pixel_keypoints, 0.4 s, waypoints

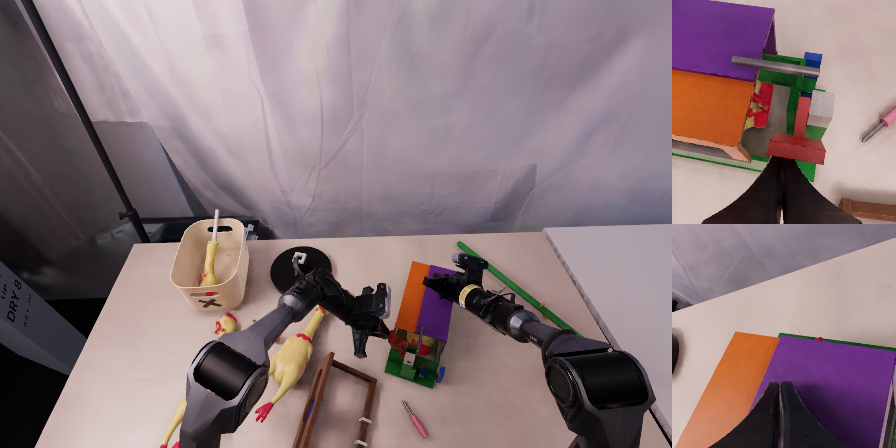R 265 141 912, -28 -17 95, 92 24 31, 0. L 112 251 809, 69 57 45, -16 72 -67, 0. Camera 894, -2 -70 -71

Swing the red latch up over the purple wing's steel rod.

R630606500598580500605582500 L527626466562671464563659465
